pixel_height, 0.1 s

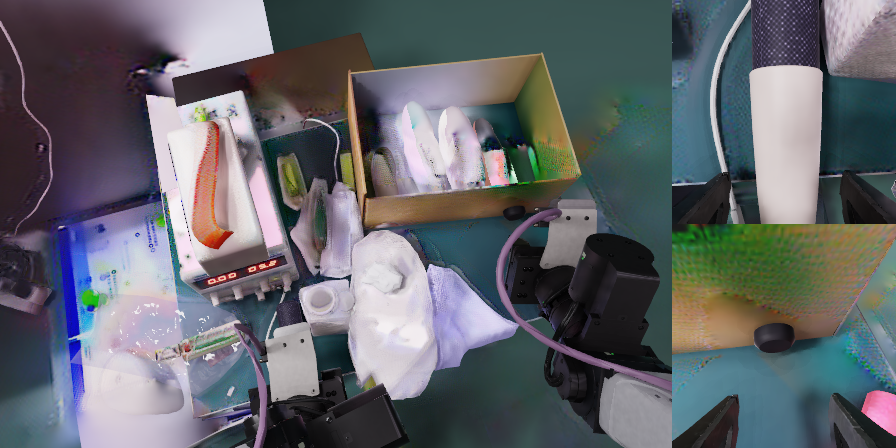R 242 605 204, 1 64 77, 100 0 -2, 46. L -66 636 25, -10 91 41, 98 1 22, 56. Camera 660, -3 93 36, 100 3 0

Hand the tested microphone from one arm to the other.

R527229059504490500499 L302387024500500500499
